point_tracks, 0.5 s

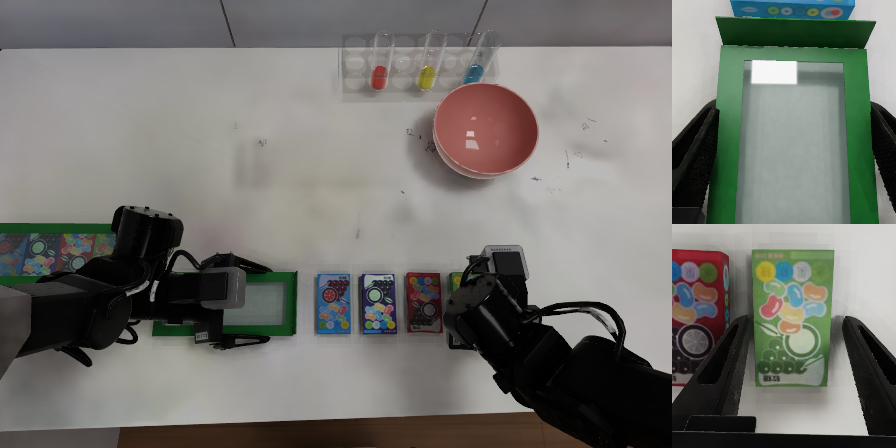R 188 110 595, 0 -18 98, 100 -2 -1, 56. L -102 109 601, 79 18 59, 1 95 -31, 87. Camera 622, 0 -31 -95
0: (509.0, 345.1, 0.477)
1: (446.7, 305.8, 0.595)
2: (503.2, 304.9, 0.595)
10: (173.0, 296.6, 0.530)
11: (259.7, 344.0, 0.584)
12: (262.7, 265.5, 0.617)

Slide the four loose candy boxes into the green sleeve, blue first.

0: (568.1, 343.8, 0.460)
1: (469.6, 314.9, 0.563)
2: (516.8, 287.8, 0.579)
10: (172.9, 296.6, 0.530)
11: (259.8, 342.3, 0.585)
12: (262.6, 267.0, 0.616)
